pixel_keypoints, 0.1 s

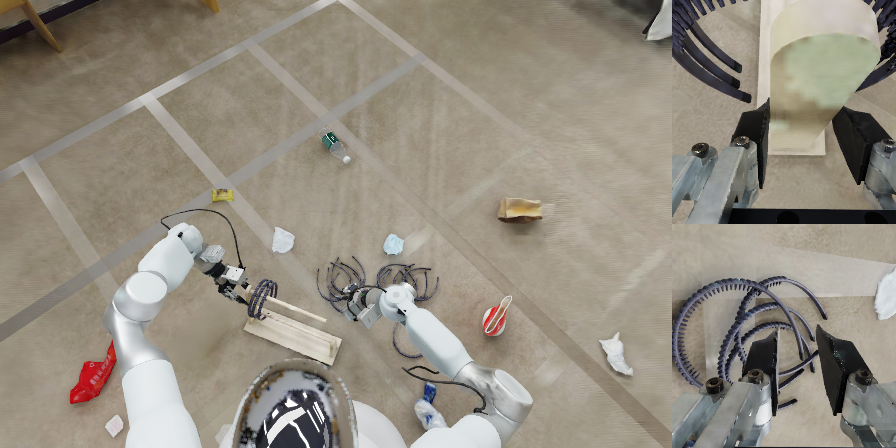R 20 238 1431, -50 6 86, -56 -78 -27, 23. L -277 244 1380, 53 66 53, -36 74 -56, 38. Camera 1510, 2 -45 -89

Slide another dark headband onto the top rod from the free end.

R530610499517615503507599502 L391579500414615508416608492
